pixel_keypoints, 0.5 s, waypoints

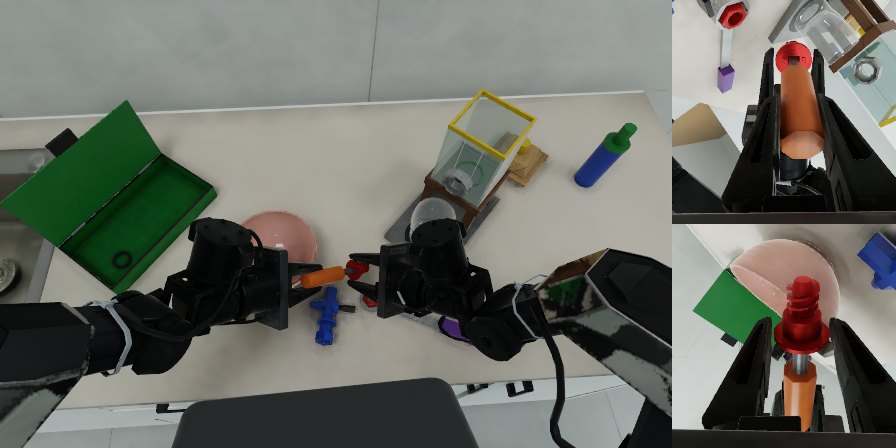R 31 71 664, -69 -11 72, -3 99 13, 31. L -33 76 614, 70 -8 71, 1 -99 -11, 22. Camera 722, 0 -47 -88

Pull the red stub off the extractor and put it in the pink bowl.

R590593511526560513525579507 L398610485472574489472595485
